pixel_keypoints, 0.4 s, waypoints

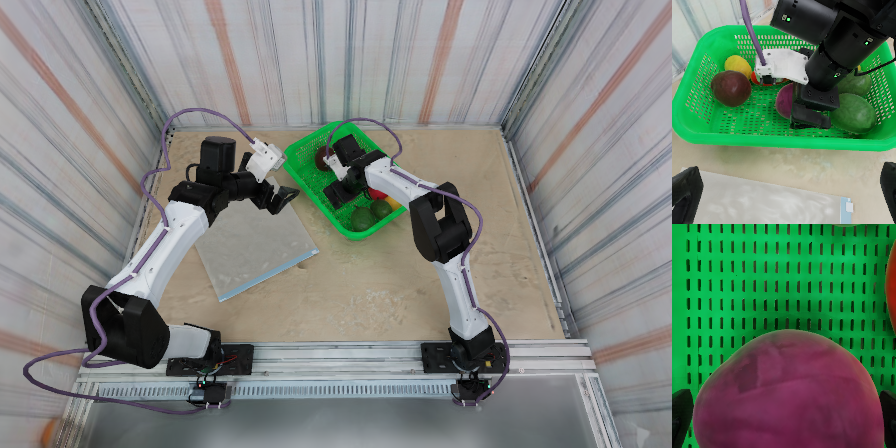R 25 -93 1106, -21 17 96, 79 -55 27, 95. L -125 -102 872, 63 -19 76, 65 66 -37, 96. Camera 956, 0 -49 -87

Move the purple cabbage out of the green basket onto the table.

R519436502494465505521438501 L404443501462458500432412501
